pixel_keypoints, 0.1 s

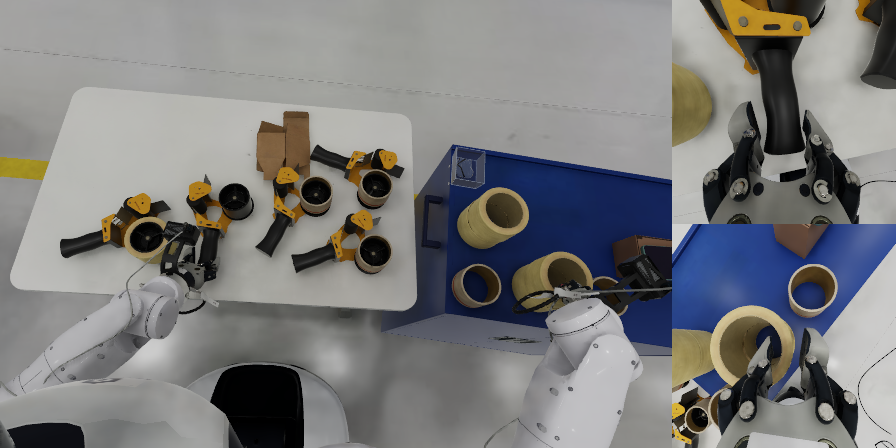R 472 142 706, 51 -8 86, 48 85 -21, 35. L -314 85 898, 16 -32 93, 98 17 -11, 54. Camera 934, 8 -34 -94

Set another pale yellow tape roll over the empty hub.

R745637511737604504744617515 L346586500379554502366549497
